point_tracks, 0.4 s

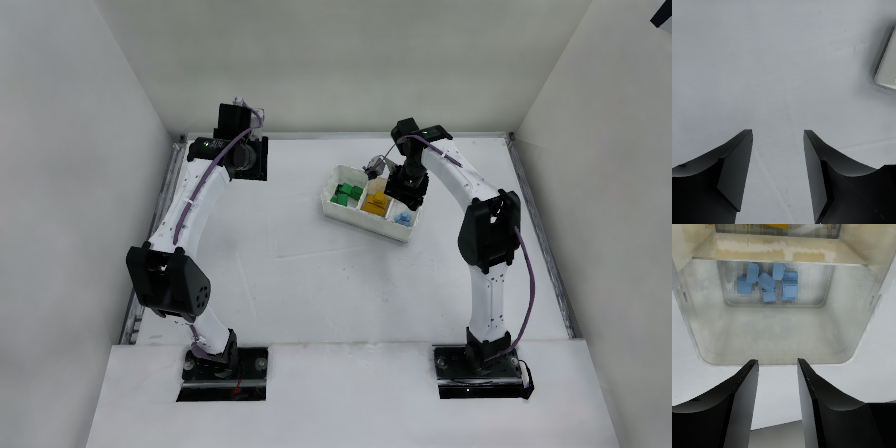R 209 -61 1020, -10 44 89, 30 -84 44, 31. L -209 -128 925, 1 -15 99, 100 8 0, 44. Camera 963, 0 -52 -86
0: (426.3, 177.5, 0.913)
1: (410.4, 209.3, 1.009)
2: (414.3, 194.0, 1.032)
10: (238.8, 173.1, 0.806)
11: (264.5, 173.2, 0.925)
12: (238.9, 171.1, 0.925)

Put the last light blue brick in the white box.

0: (437.8, 170.2, 0.843)
1: (417.4, 202.8, 0.943)
2: (421.6, 185.9, 0.964)
10: (238.8, 173.1, 0.806)
11: (264.5, 173.3, 0.925)
12: (238.7, 171.2, 0.925)
